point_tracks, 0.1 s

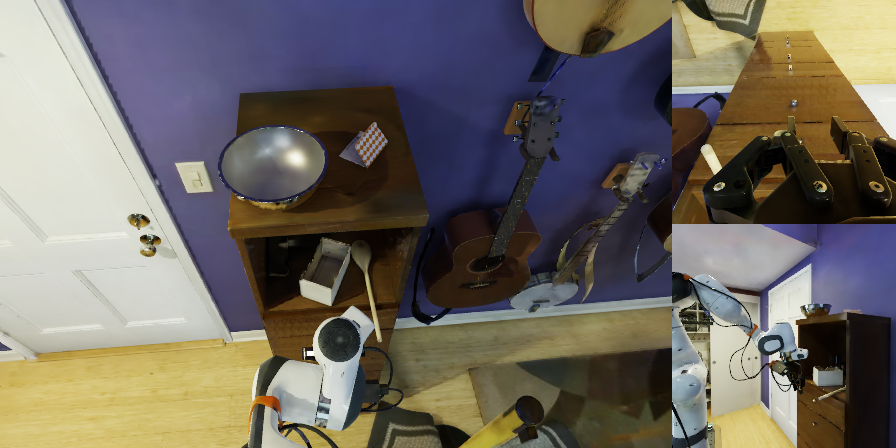R -8 308 993, -4 35 94, -100 5 -6, 40. Camera 1204, 0 -61 -79
0: (334.4, 351.2, 0.880)
1: (345.0, 353.7, 0.995)
2: (319.9, 355.4, 0.991)

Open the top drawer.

0: (335.3, 348.9, 0.908)
1: (345.4, 347.9, 1.025)
2: (320.8, 349.9, 1.021)
